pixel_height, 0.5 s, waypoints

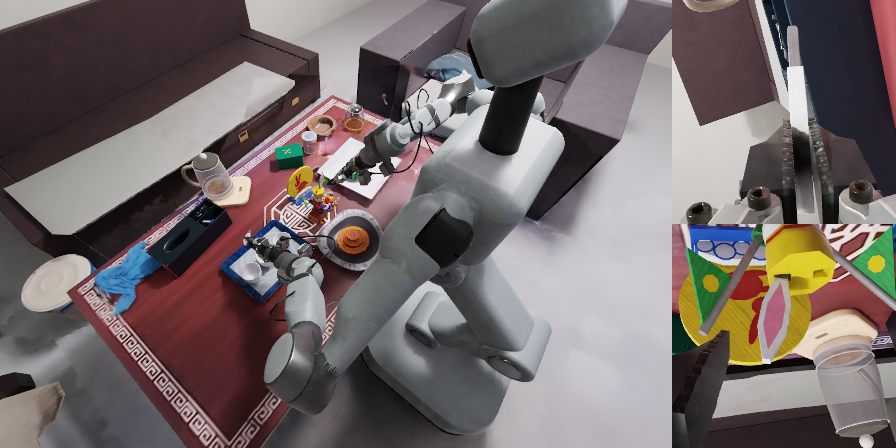R -10 794 740, -62 75 21, -49 -16 -86, 72. L -313 872 525, -79 27 56, 10 95 -31, 7. Camera 1035, 0 83 56, 100 0 0

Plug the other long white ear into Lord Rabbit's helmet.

R334180239503498498513 L257229181494528531493
